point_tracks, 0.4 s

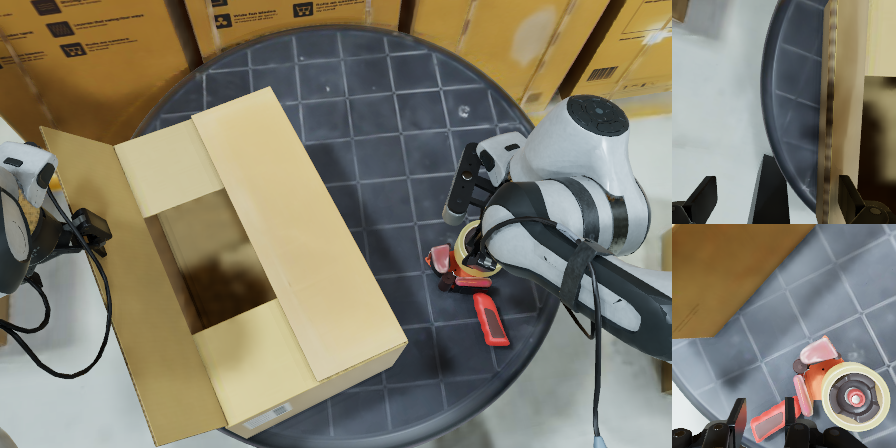R 212 44 988, -20 46 86, 33 -80 50, 32. L -364 59 879, 6 37 93, 89 -44 12, 90. Camera 1164, 0 -38 -93
0: (506.8, 215.9, 0.884)
1: (469.3, 266.6, 0.975)
2: (477.0, 238.8, 1.001)
10: (28.0, 236.6, 0.768)
11: (109.2, 249.4, 0.886)
12: (34.4, 284.9, 0.873)

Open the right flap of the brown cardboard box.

0: (522.4, 231.7, 0.906)
1: (491.8, 278.3, 1.001)
2: (495.7, 248.5, 1.025)
10: (19.4, 218.3, 0.707)
11: (115.5, 224.8, 0.820)
12: (40.3, 264.2, 0.822)
